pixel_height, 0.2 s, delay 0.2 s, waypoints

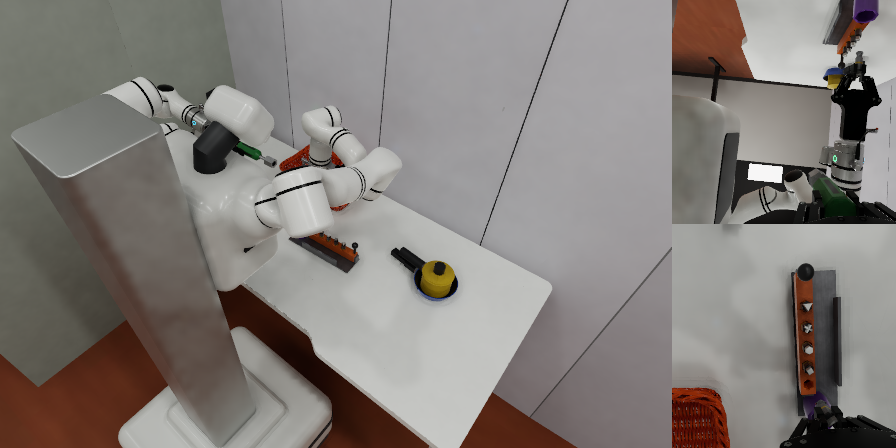R -64 899 927, -11 99 7, -61 -1 -79, 12. L -247 705 969, 79 11 -60, 59 10 80, 28. Camera 1027, 0 72 70, 100 0 0

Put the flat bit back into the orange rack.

R313213120497499495488 L245150322500500500472
